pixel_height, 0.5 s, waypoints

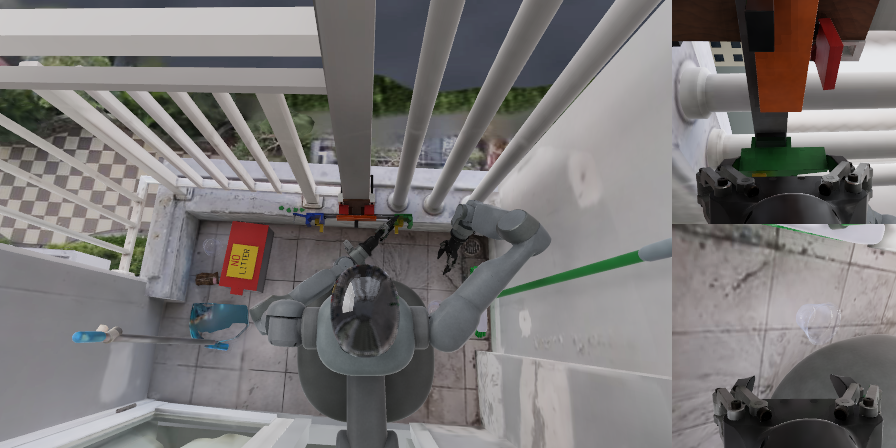R 333 1628 263, -27 81 -52, 11 -51 -85, 84. L 149 1529 440, 74 -2 67, -2 -100 -1, 90. Camera 1834, -6 96 27, 100 7 0

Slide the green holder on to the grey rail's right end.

R441266206500500500500 L393219304500500500459
